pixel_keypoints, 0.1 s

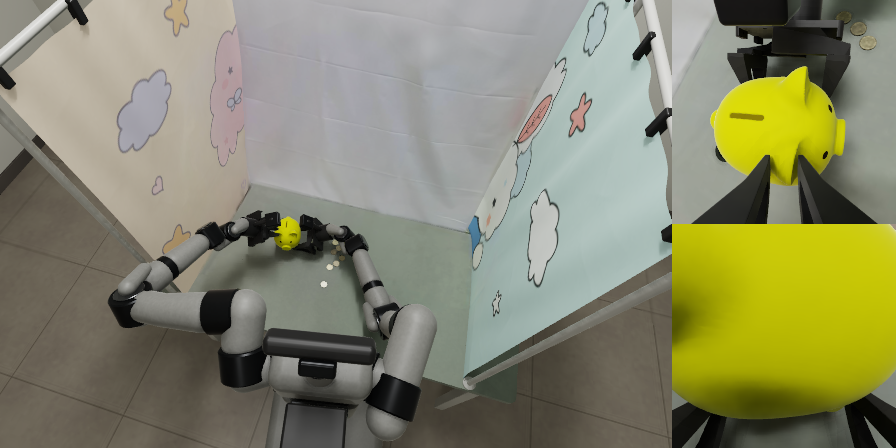R -138 52 1363, -90 20 40, 3 -87 49, 72. L -198 26 1266, 62 14 77, 14 95 -29, 17. Camera 1242, 1 -51 -86

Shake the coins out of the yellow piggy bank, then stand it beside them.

R490514502460540505461509501 L411507504440519506439510502
